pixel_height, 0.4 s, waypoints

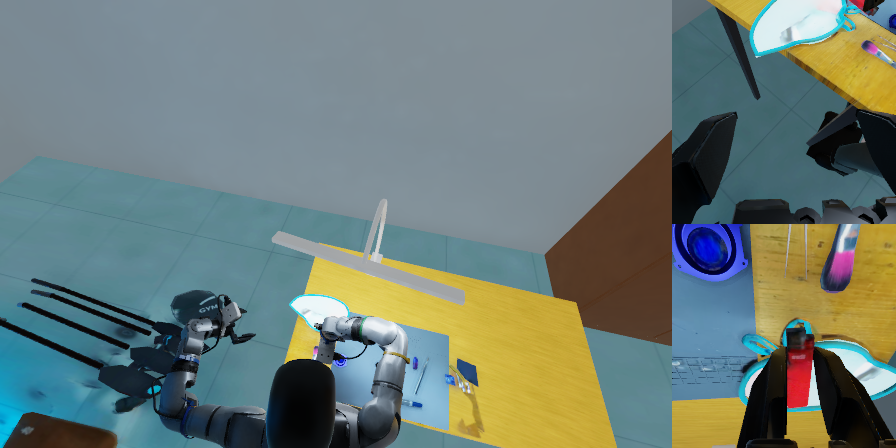R -10 1029 340, -8 98 18, -98 -11 16, 17. L -262 946 350, 67 64 37, 50 -2 -87, 82. Camera 1079, 1 78 62, 100 -2 0

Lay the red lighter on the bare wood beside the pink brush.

R305352052485504495483 L248323133
